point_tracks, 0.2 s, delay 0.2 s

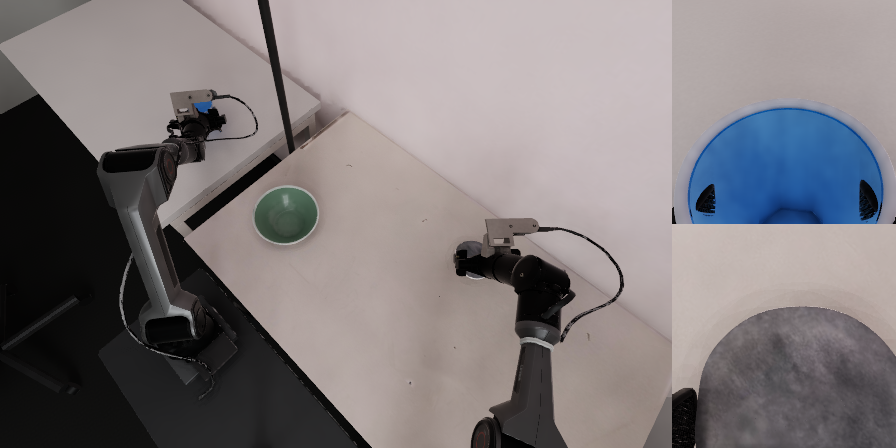R 317 79 734, -2 -5 100, 100 -1 2, 89. L -380 -319 935, -12 -63 76, 99 -12 6, 62. Camera 751, 0 -43 -90
0: (505.7, 269.1, 0.614)
1: (452.9, 259.7, 0.733)
2: (501.1, 258.9, 0.734)
10: (194.7, 130.2, 0.843)
11: (217.8, 111.4, 0.937)
12: (188.9, 114.3, 0.932)

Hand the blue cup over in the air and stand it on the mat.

0: (505.9, 272.2, 0.612)
1: (453.5, 262.1, 0.731)
2: (501.1, 262.0, 0.733)
10: (192.9, 126.9, 0.831)
11: (216.3, 108.4, 0.925)
12: (187.4, 111.2, 0.921)
